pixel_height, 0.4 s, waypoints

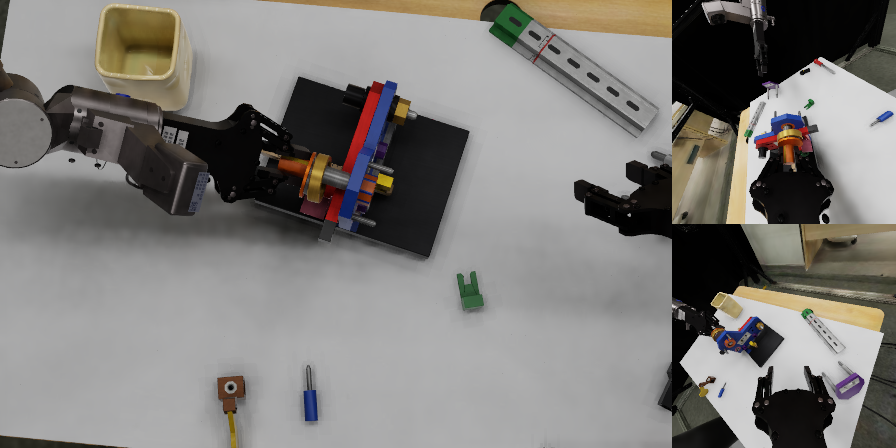R 251 915 228, -50 70 51, 86 34 38, 55. L -39 956 256, 89 44 -8, -29 45 -85, 18. Camera 1087, 0 98 20, 100 0 0

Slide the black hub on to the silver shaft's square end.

R613183172500500500501 L304169132500500500482
